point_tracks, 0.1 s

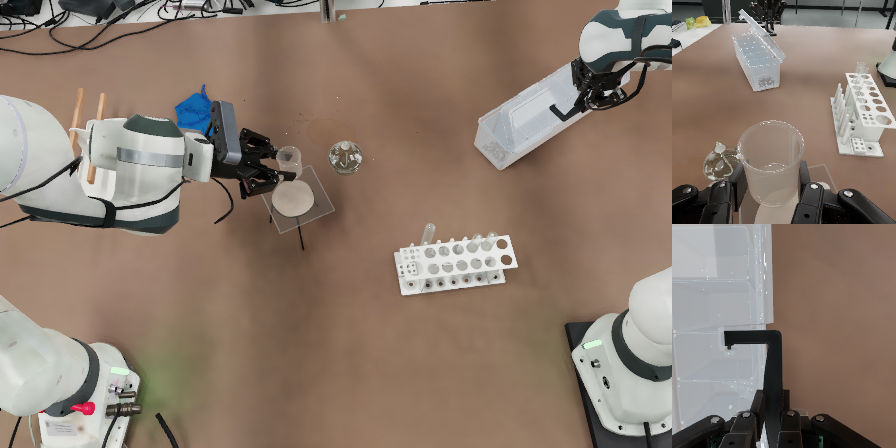R 541 -264 1182, 1 43 90, 56 74 -37, 17. L -94 -112 1052, 86 6 51, 20 88 -44, 43. Camera 1117, -2 -44 -90
0: (607.6, 64.8, 1.074)
1: (577.4, 97.6, 1.189)
2: (589.9, 108.9, 1.175)
10: (228.0, 159.1, 0.991)
11: (290.0, 179.9, 1.038)
12: (284.8, 153.1, 1.066)

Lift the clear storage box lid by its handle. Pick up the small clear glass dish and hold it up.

0: (608.5, 64.2, 1.072)
1: (576.1, 95.3, 1.189)
2: (592.8, 110.3, 1.171)
10: (235.3, 149.9, 0.977)
11: (295.9, 163.0, 1.033)
12: (293.9, 153.0, 1.044)
